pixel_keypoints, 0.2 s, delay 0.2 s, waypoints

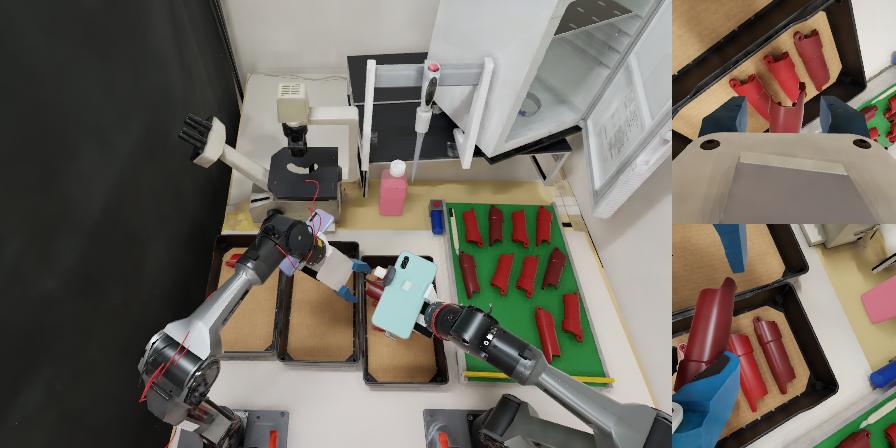R 141 182 913, -30 -1 95, 45 -88 13, 35. L 53 136 917, 46 35 82, 44 -89 13, 53. Camera 1007, -2 -56 -83

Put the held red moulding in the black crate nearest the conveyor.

R589639500558635500566606500 L511578528544573519528620522
